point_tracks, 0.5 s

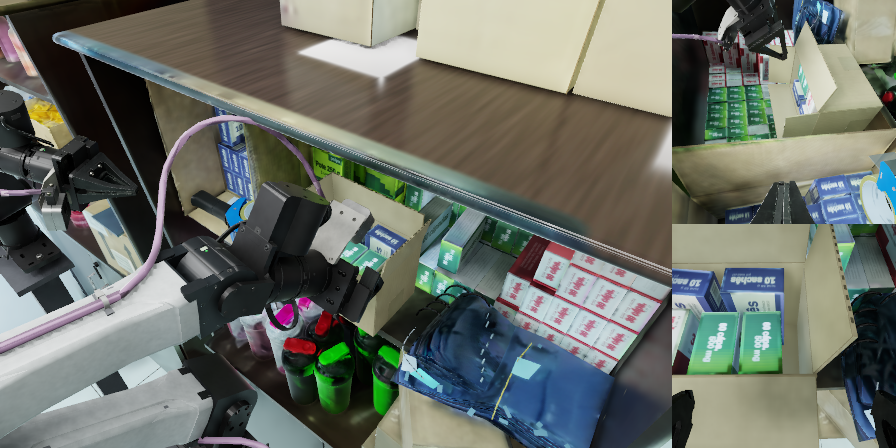R 19 63 602, 54 4 84, 75 42 -50, 89. L -315 -54 654, 96 28 1, -21 72 66, 0. Camera 611, -1 -76 -65
0: (296.6, 273.6, 0.501)
1: (320.8, 251.4, 0.630)
2: (380.9, 288.4, 0.574)
10: (52.1, 166.7, 0.652)
11: (129.2, 193.6, 0.660)
12: (127.8, 183.5, 0.647)

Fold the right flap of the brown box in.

0: (296.8, 270.3, 0.498)
1: (321.7, 246.7, 0.626)
2: (382.6, 283.5, 0.571)
10: (52.1, 166.7, 0.652)
11: (129.2, 193.7, 0.660)
12: (127.8, 183.4, 0.647)
